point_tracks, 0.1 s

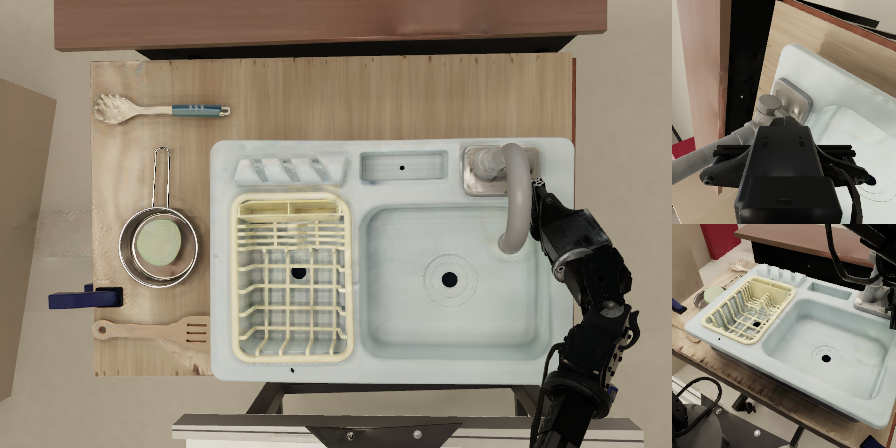R 194 -25 647, -18 -65 74, 32 67 67, 0. Camera 788, -7 3 -100
0: (585.8, 285.0, 0.558)
1: (528.5, 191.6, 0.640)
2: (530.8, 205.5, 0.653)

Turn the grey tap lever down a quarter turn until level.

0: (587.6, 287.1, 0.558)
1: (531.2, 193.3, 0.640)
2: (532.9, 207.4, 0.653)
